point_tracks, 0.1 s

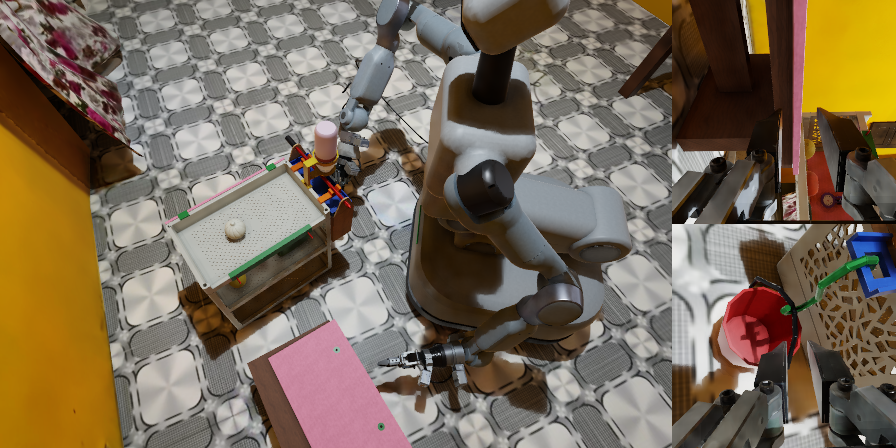R 1 -102 1429, -23 93 28, -81 -2 -58, 15. L 136 419 1136, -99 10 -6, 0 -50 -87, 23. Camera 1366, 0 -50 -87
0: (343.5, 166.1, 1.396)
1: (339.9, 197.3, 1.440)
2: (332.4, 196.7, 1.419)
10: (420.5, 358.7, 1.142)
11: (382.1, 362.2, 1.117)
12: (380.7, 364.8, 1.154)

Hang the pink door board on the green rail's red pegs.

0: (343.5, 166.1, 1.396)
1: (339.9, 197.4, 1.440)
2: (332.3, 196.8, 1.419)
10: (416.8, 359.5, 1.142)
11: (378.3, 363.1, 1.116)
12: (377.0, 365.7, 1.154)
